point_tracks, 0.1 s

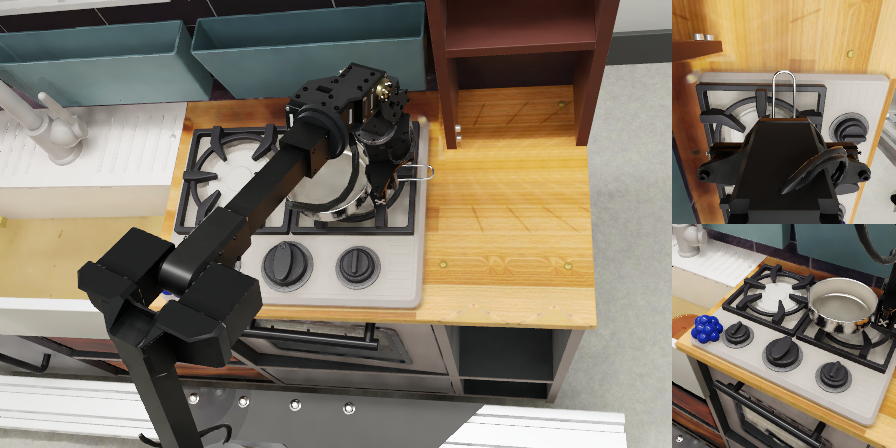R 56 -57 740, 21 41 89, -8 91 -40, 21. Camera 717, -22 -39 -89
0: (368.8, 109.3, 0.633)
1: (388.7, 154.5, 0.748)
2: (387.0, 188.1, 0.731)

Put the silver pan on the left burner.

0: (316.1, 94.8, 0.632)
1: (343.9, 149.4, 0.743)
2: (342.3, 165.7, 0.736)
